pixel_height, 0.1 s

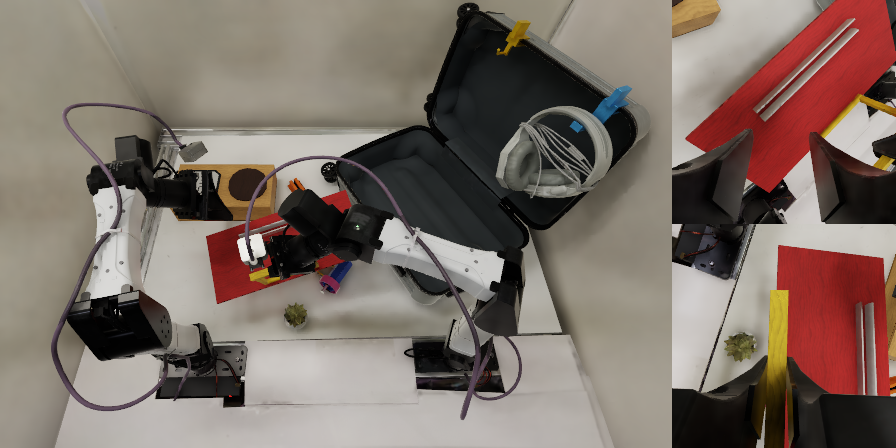R -106 696 310, -73 68 -8, -31 -22 93, 14. L -246 689 442, 65 65 39, 76 -55 -36, 50. Camera 950, 1 86 52, 100 -2 0

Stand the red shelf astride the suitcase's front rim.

R305279250495491492486 L233210270494510481501
